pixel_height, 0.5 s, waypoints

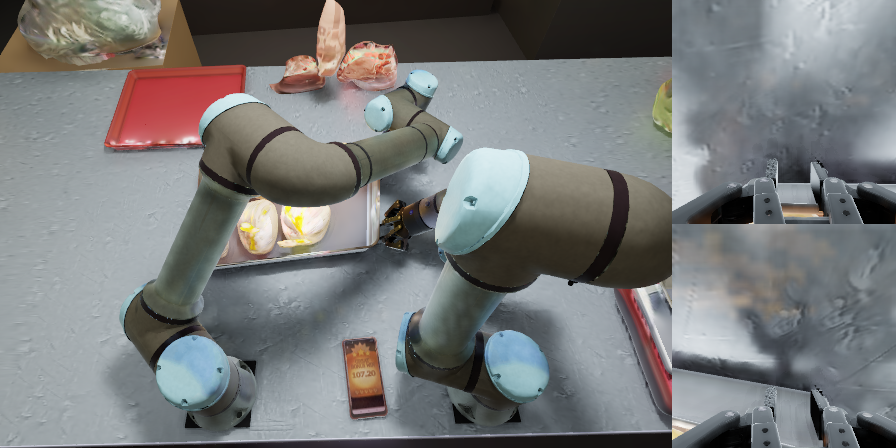R 105 891 551, -61 78 15, -2 17 -99, 31. L 119 893 777, -24 97 -4, -2 -4 -100, 30. Camera 927, -1 84 55, 100 1 0

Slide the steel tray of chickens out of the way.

R360235037500499500499 L361171036498499500501
